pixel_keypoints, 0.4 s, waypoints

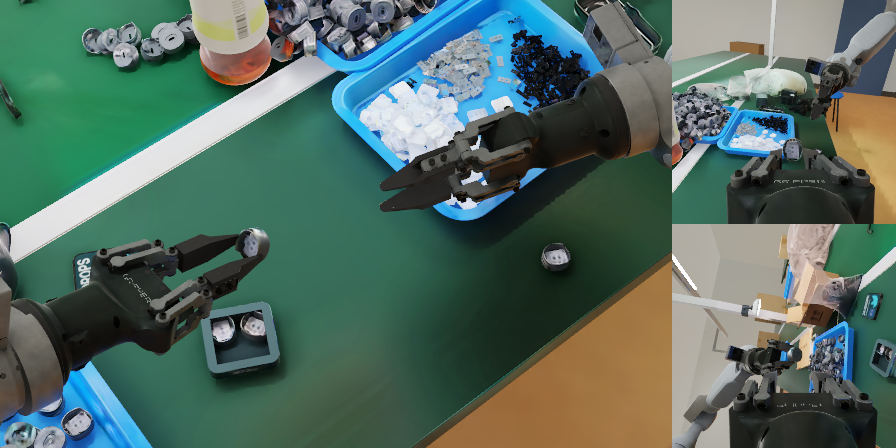R 46 -26 876, -94 33 -8, 5 36 93, 41. L -76 21 867, 74 -35 58, 65 58 -48, 26. Camera 954, 0 -53 -85

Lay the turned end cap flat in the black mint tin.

R762347503629453549645460551 L294641532408626567375588561
